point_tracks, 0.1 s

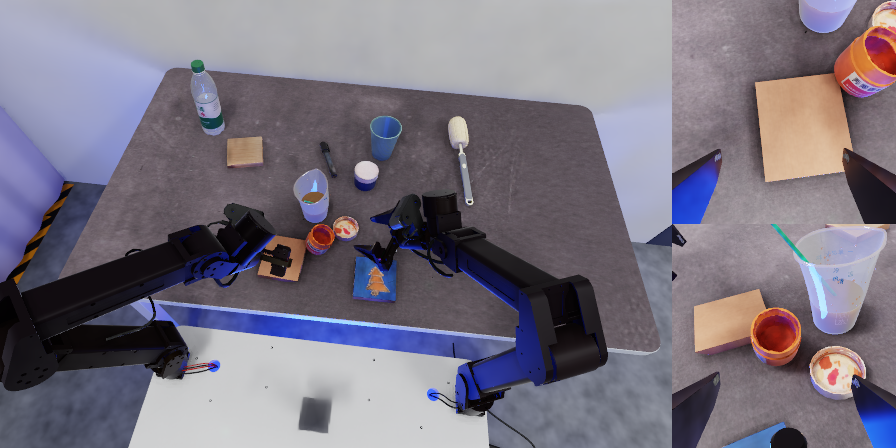R 69 21 886, -81 -3 59, 45 -68 58, 87. L -159 57 860, 15 -2 99, 96 26 -14, 79. Camera 879, 3 -53 -85
0: (418.3, 236.1, 0.815)
1: (357.5, 251.3, 0.855)
2: (377.1, 217.3, 0.917)
10: (239.9, 255.9, 0.741)
11: (283.1, 256.9, 0.853)
12: (239.9, 244.5, 0.866)

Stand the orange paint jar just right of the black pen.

0: (408.2, 233.0, 0.830)
1: (350.3, 252.7, 0.868)
2: (366.6, 218.2, 0.931)
10: (239.5, 255.8, 0.740)
11: (282.9, 256.7, 0.853)
12: (239.0, 244.2, 0.866)
